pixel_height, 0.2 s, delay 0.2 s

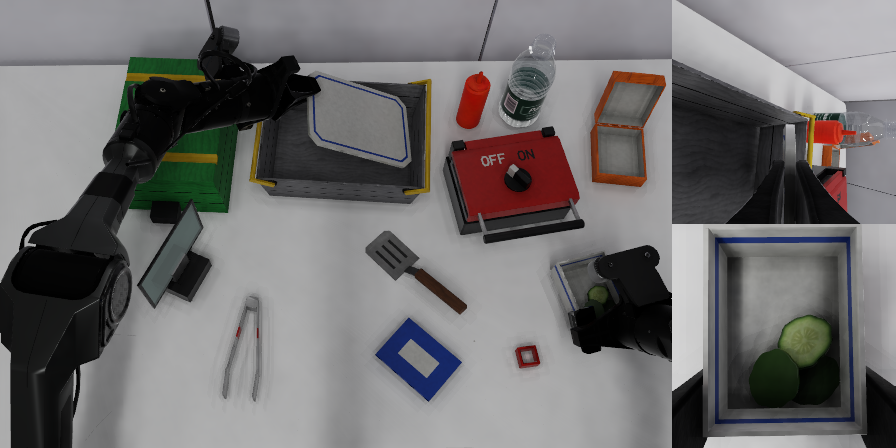R 341 890 292, -14 89 44, 96 1 27, 68. L -37 789 570, 75 45 48, 50 -86 3, 5. Camera 924, 0 90 43, 100 0 0

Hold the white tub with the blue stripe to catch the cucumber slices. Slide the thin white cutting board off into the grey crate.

R601318023499500498459 L308088134500500500495
